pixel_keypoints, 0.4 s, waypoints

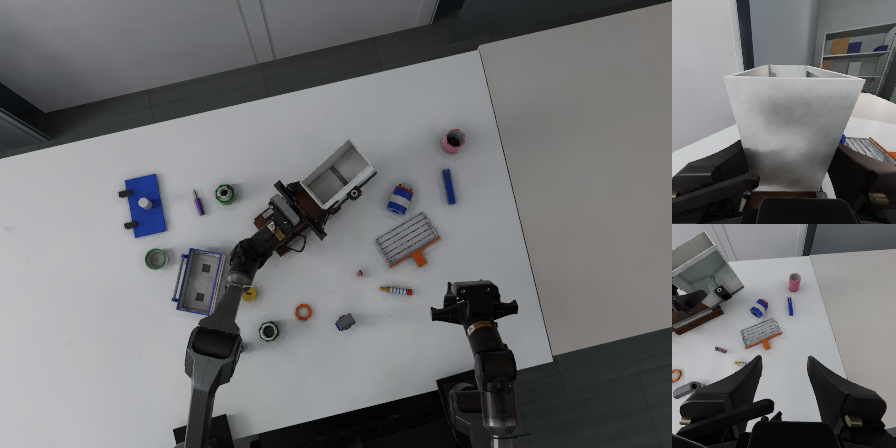R 264 130 1275, -4 -52 85, 100 -8 0, 59. L -27 -75 1422, 75 -65 6, 66 75 -11, 76. Camera 1499, 0 -15 -99

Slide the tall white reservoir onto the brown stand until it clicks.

R643648503605596502646589505 L444503502492464504477437501
